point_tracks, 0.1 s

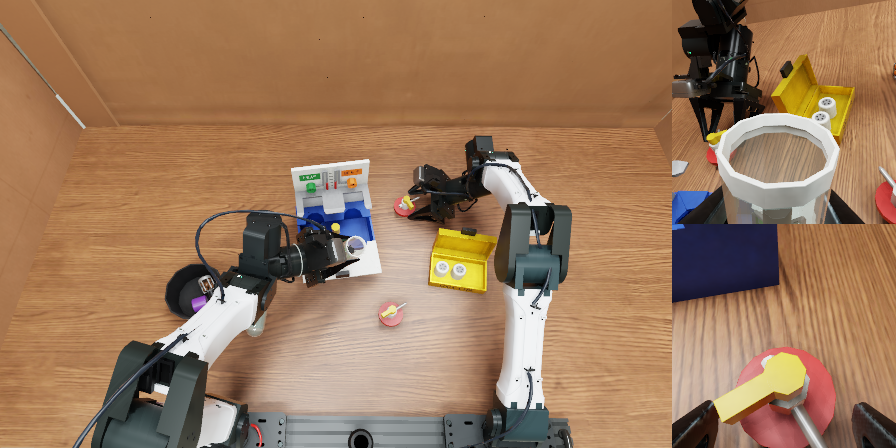R 188 -49 1021, -77 23 59, 9 -88 46, 67. L 26 51 803, 91 -14 40, 23 95 -20, 39. Camera 923, -1 -46 -89
0: (461.3, 189.6, 0.951)
1: (414.0, 219.5, 1.001)
2: (414.1, 188.2, 1.042)
10: (289.3, 261.5, 0.755)
11: (353.4, 265.8, 0.797)
12: (346.1, 235.9, 0.809)

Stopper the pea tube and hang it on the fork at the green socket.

0: (456.1, 190.7, 0.957)
1: (409.5, 220.8, 1.007)
2: (409.8, 189.7, 1.049)
10: (289.4, 261.5, 0.755)
11: (352.9, 263.3, 0.798)
12: (346.8, 238.4, 0.808)
